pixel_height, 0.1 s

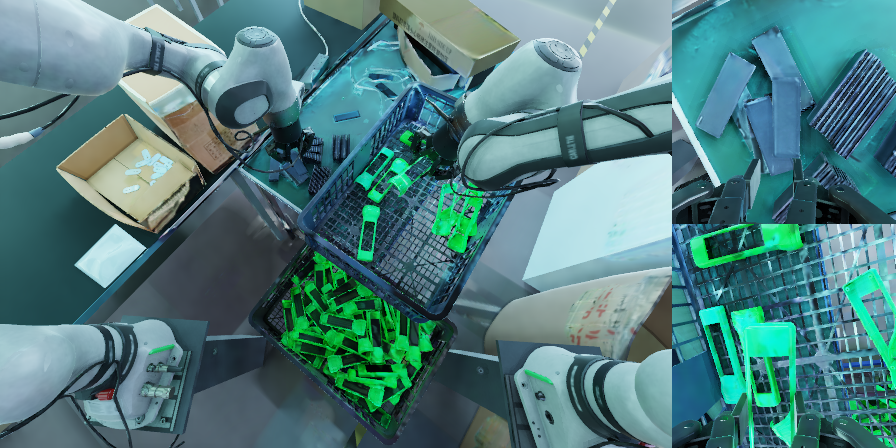R 189 589 388, -27 95 14, 62 28 -73, 40. L -144 650 466, 1 100 -1, 88 -1 48, 31. Camera 731, -4 93 37, 100 4 0

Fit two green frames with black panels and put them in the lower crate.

R419168142500500500460 L297161067501500503509
